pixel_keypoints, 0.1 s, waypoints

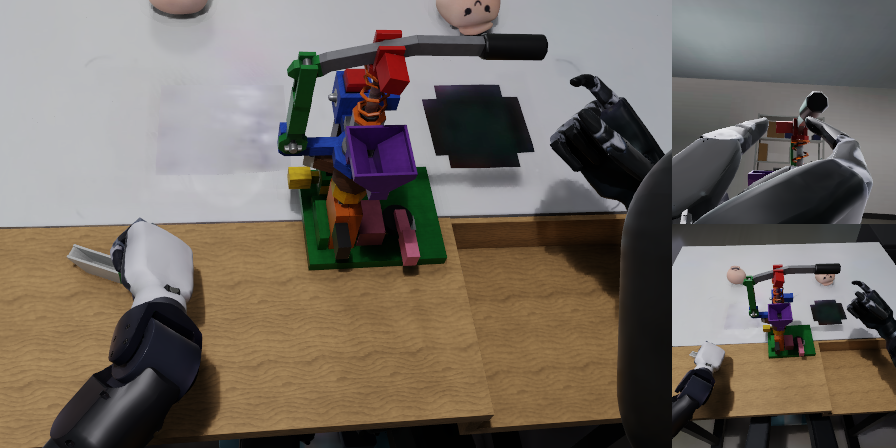R 240 -121 758, -70 -30 -65, -7 -87 48, 30, tips -3 95 168, -4 143 186, -16 93 120, -33 96 122, -55 97 120. L -226 63 918, -59 29 75, 28 -80 53, 17, tips 0 114 157, 0 156 167, 8 104 106, 27 105 107, 46 109 110. Camera 849, 13 -54 -83

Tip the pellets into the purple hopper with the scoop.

R798384502751350499739283502t500501500i500499500 L354542500313571496307593506t500500500i500500500
